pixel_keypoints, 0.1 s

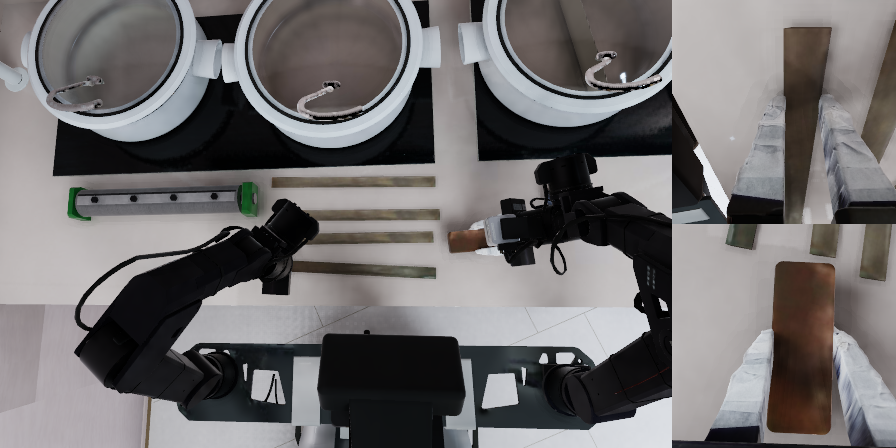R 252 27 789, -62 18 76, -11 -98 15, 38. L -92 79 853, 12 14 98, 5 -99 13, 21. Camera 851, -11 -15 -98

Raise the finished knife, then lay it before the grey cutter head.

R740501506671523510670507503 L436557500453554498451570502
